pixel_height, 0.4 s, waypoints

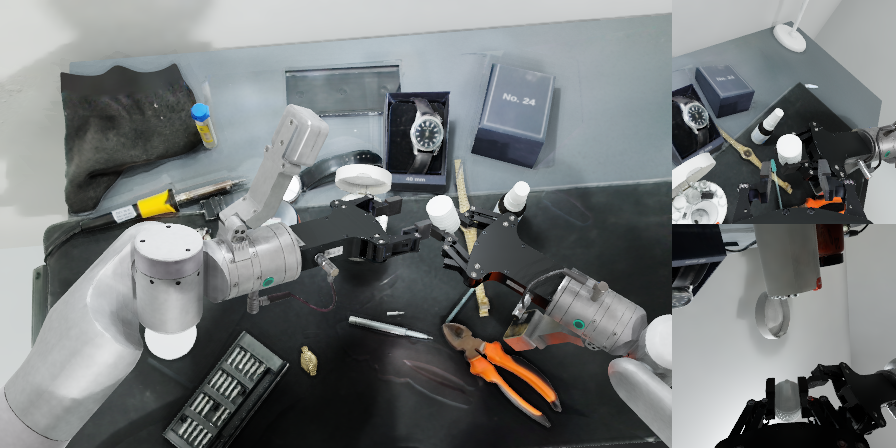R 121 912 293, -82 7 56, -57 -13 -81, 20. L 68 863 283, 84 40 36, 53 -52 -67, 45. Camera 1066, 0 95 31, 100 0 0

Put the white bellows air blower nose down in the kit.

R447225154500500500494 L436205183500500500501
